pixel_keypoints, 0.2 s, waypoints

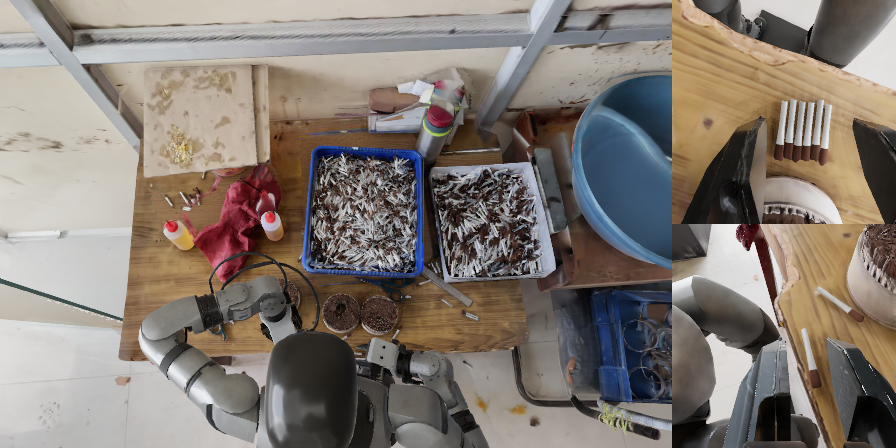R 50 282 977, -81 2 59, 26 -88 39, 23. L -108 238 991, 14 62 77, -91 38 -14, 48. Camera 1032, 0 -34 -94

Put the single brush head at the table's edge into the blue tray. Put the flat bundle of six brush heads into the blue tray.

R573708506522707508525682505 L437624506437672506464654505
